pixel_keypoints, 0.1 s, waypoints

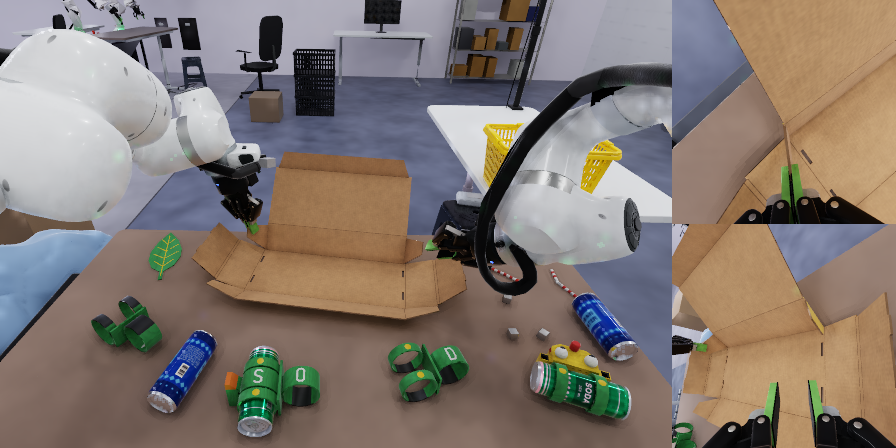R 209 52 770, -47 13 87, 77 55 33, 30. L -210 9 944, 25 82 51, 81 11 -58, 4. Camera 595, 1 -84 -54

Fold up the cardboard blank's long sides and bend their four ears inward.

R669581436606570438615599427 L398445500419506502415506498
